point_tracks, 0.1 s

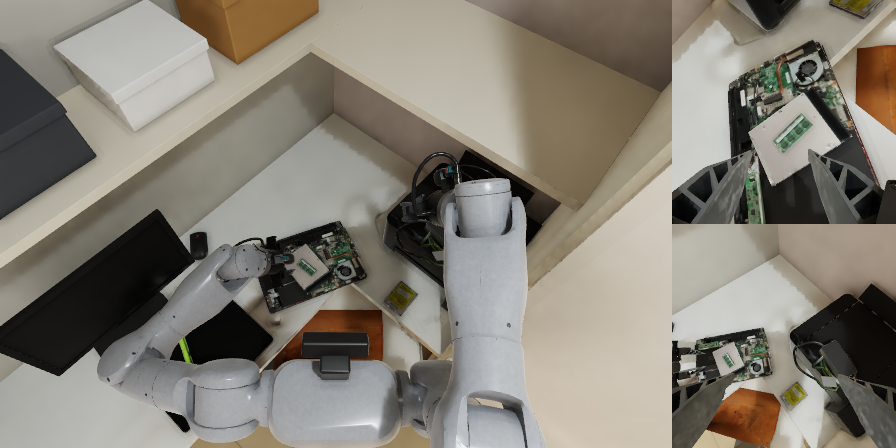R 188 -35 849, -11 -7 99, 99 -13 10, 82. L -136 111 1211, 43 5 90, 16 98 -14, 45. Camera 1260, 1 -51 -86
0: (448.7, 209.5, 0.730)
1: (402.7, 210.4, 0.844)
2: (450.4, 204.1, 0.854)
10: (266.5, 263.0, 1.103)
11: (291.8, 272.6, 1.207)
12: (288.5, 250.9, 1.216)

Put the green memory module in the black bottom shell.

10: (274.3, 252.2, 1.108)
11: (294.7, 267.5, 1.211)
12: (295.8, 246.1, 1.222)
